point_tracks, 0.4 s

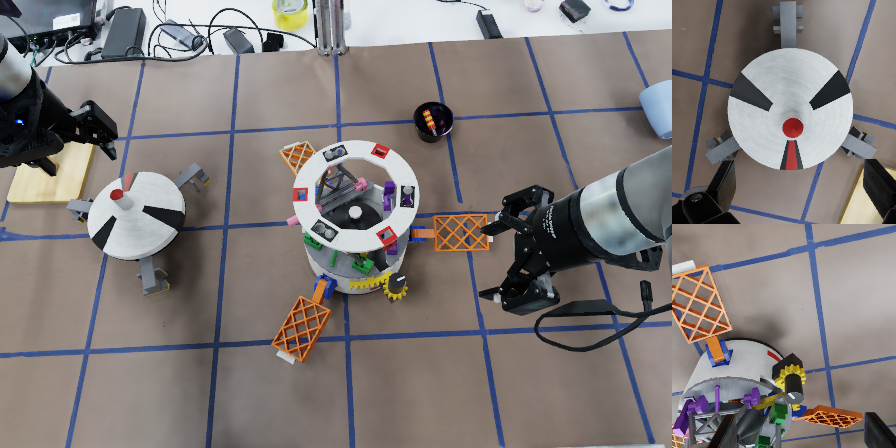R 198 53 577, -39 33 86, -16 90 -41, 87. L -389 -93 670, 4 43 90, -95 29 -10, 88. Camera 803, -4 -42 -91
0: (560.1, 236.4, 0.474)
1: (485.4, 227.3, 0.600)
2: (483.7, 302.5, 0.555)
10: (32.4, 112.7, 0.561)
11: (49.2, 173.8, 0.664)
12: (119.3, 154.3, 0.675)

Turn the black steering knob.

0: (573.9, 234.1, 0.465)
1: (495.0, 225.0, 0.590)
2: (494.1, 301.7, 0.546)
10: (32.5, 112.7, 0.562)
11: (49.3, 173.9, 0.664)
12: (119.4, 154.3, 0.675)
